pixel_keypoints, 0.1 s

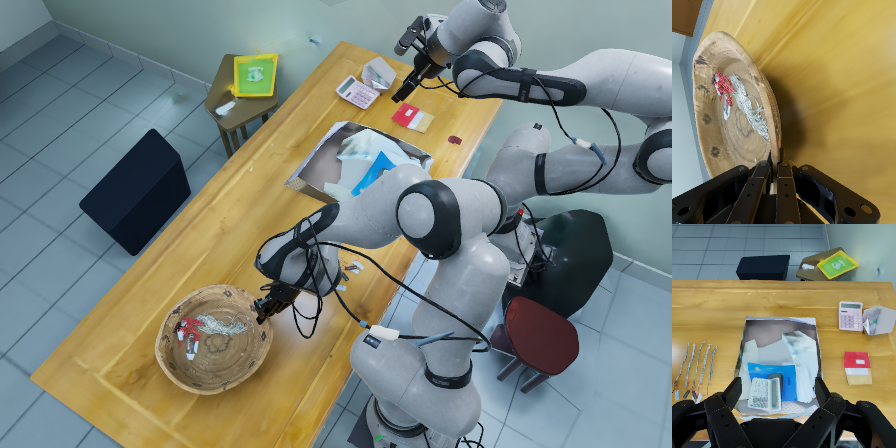R 178 -362 1221, -40 26 88, 51 -73 45, 89. L -201 257 1218, -54 70 46, 64 -1 77, 7. Camera 1229, -1 -55 -83

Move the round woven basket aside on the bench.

L449600494430642490425644496
